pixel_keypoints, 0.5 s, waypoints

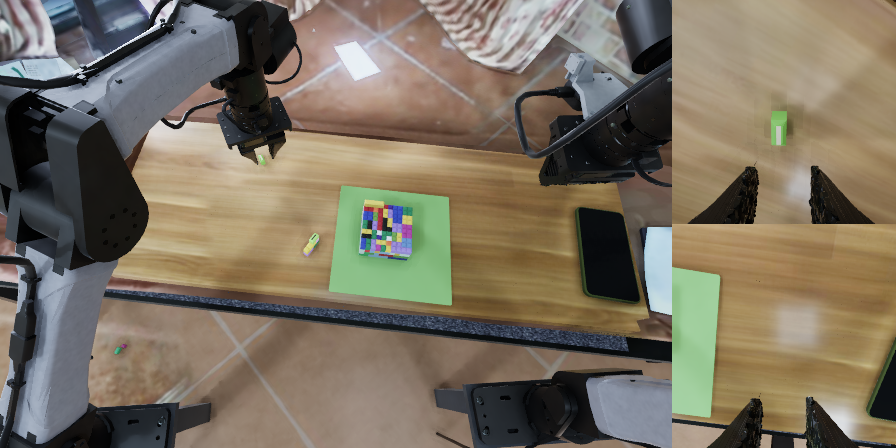R 284 -62 452, -3 27 96, 100 -3 4, 24. L -128 -122 612, -4 43 90, 92 -34 20, 28. Camera 550, 3 -41 -91

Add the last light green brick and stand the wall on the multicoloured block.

R797353501700428501735426501 L413332543440395537411409536
